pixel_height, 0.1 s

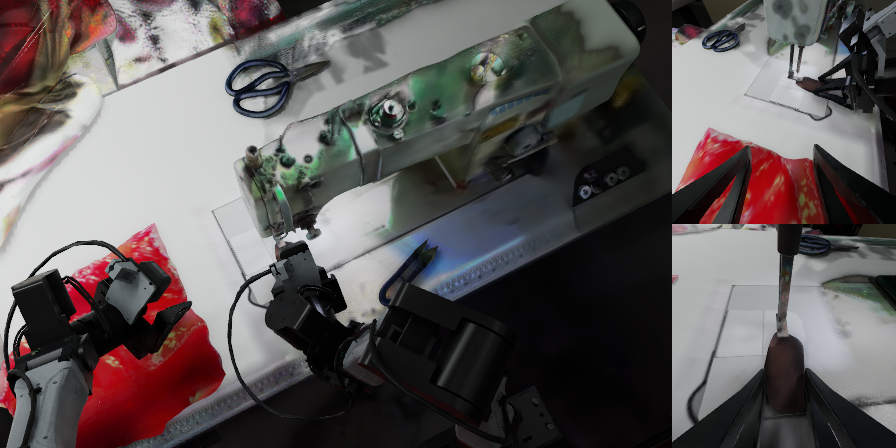R -64 1039 315, -31 55 78, 91 -6 40, 37. L -237 962 261, 56 58 59, 74 -2 -67, 60. Camera 1053, 0 93 35, 100 0 0

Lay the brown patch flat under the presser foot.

R291270014500497499495 L168293091500500500501
